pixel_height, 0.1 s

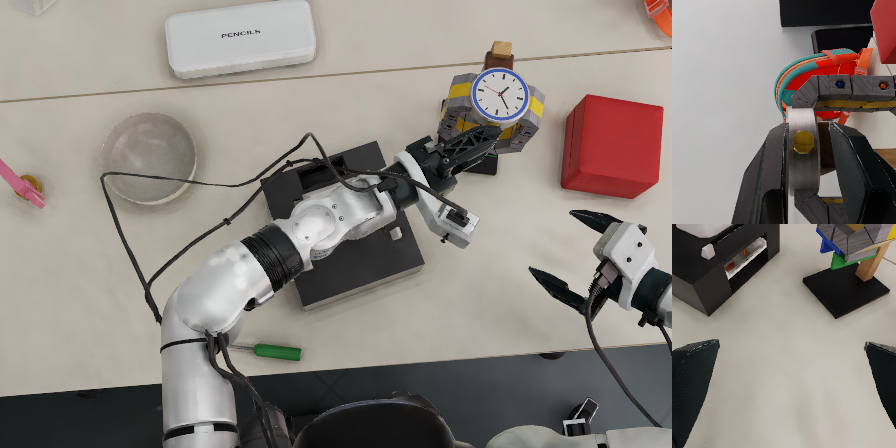R 261 826 179, -70 45 55, 62 1 78, 82. L 169 742 280, 88 1 47, 0 100 0, 23. Camera 938, 0 97 24, 100 0 0

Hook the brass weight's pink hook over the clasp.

R558244112500500500501 L489165198500499500501
